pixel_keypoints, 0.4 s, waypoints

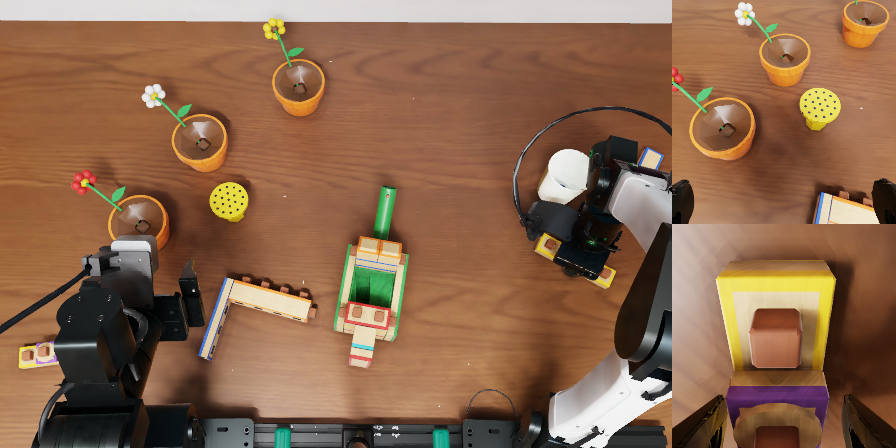R 394 56 918, 15 42 89, 51 -81 29, 54. L -222 57 697, -2 -58 81, 100 -2 1, 83. Camera 901, 0 -34 -94

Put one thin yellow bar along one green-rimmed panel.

R759503500738556509742541491 L296677500366567500279569500
